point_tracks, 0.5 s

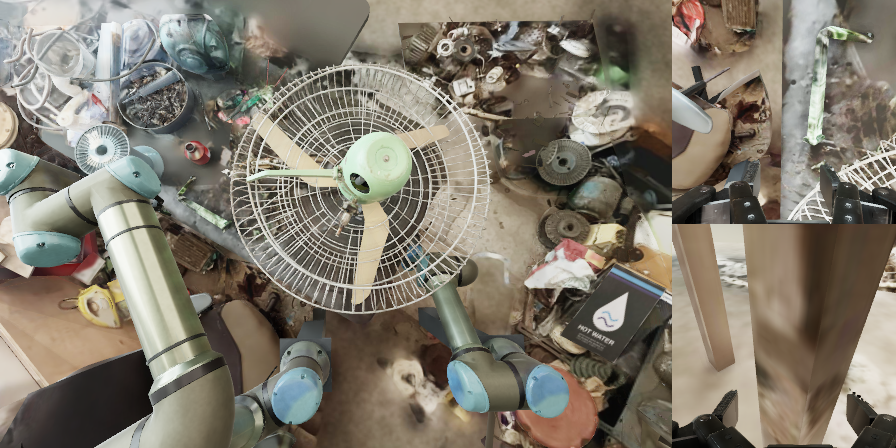R 377 -89 1630, 3 -77 63, 100 2 -2, 87. L -445 -4 778, 26 25 93, 50 -86 9, 51. Camera 1006, 1 -10 -99
0: (409.8, 224.7, 1.554)
1: (396.9, 207.0, 1.631)
2: (417.2, 207.4, 1.629)
10: (116.3, 208.3, 0.666)
11: (167.9, 210.1, 0.781)
12: (152.5, 234.5, 0.775)

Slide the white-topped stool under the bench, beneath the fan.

0: (414.9, 235.0, 1.549)
1: (399.4, 218.1, 1.625)
2: (419.6, 216.3, 1.626)
10: (116.3, 208.3, 0.666)
11: (168.0, 210.0, 0.781)
12: (152.5, 234.6, 0.775)
